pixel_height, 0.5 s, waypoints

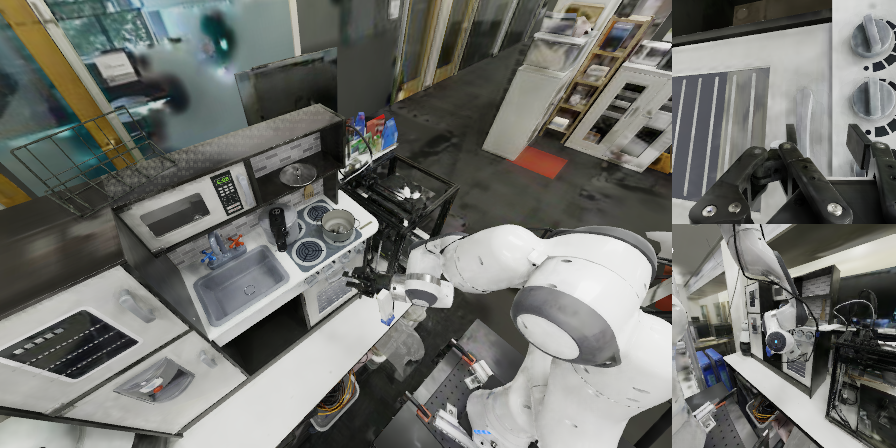R 34 824 480, -89 29 34, -22 -95 23, 48. Camera 987, -1 74 67, 100 1 0

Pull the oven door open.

R349281157493502500499
